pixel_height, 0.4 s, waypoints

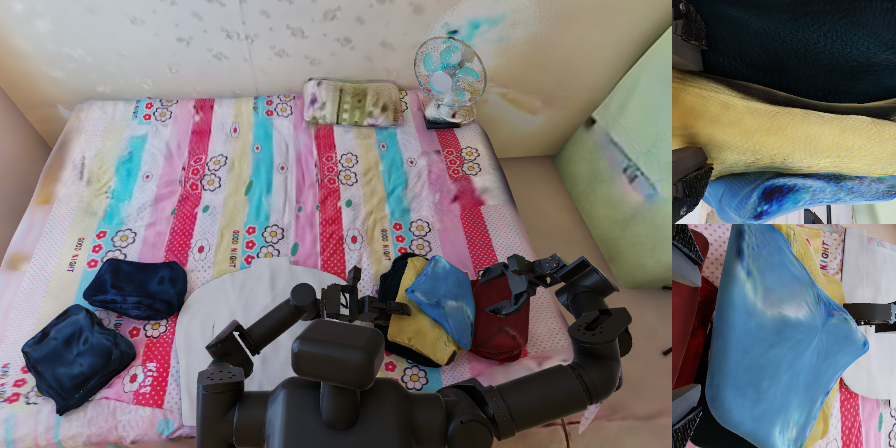R 451 1116 496, -64 77 0, 0 1 100, 82. L 220 1188 457, 90 44 -3, 44 -90 -2, 63. Camera 1296, 0 82 57, 100 -1 0

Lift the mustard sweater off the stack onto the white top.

R475299158501501504500 L397320108500500500460
